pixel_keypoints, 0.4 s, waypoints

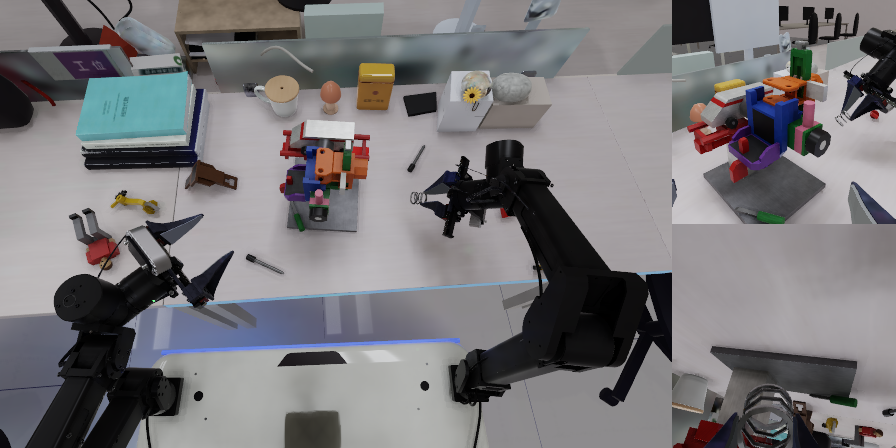R 201 -56 774, -57 1 82, -29 93 -21, 28. L -206 22 578, 74 -62 27, 67 69 -27, 86. Camera 793, 1 -39 -92

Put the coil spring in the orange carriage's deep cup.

R627436481567425420566438433 L313591500396555499358486501
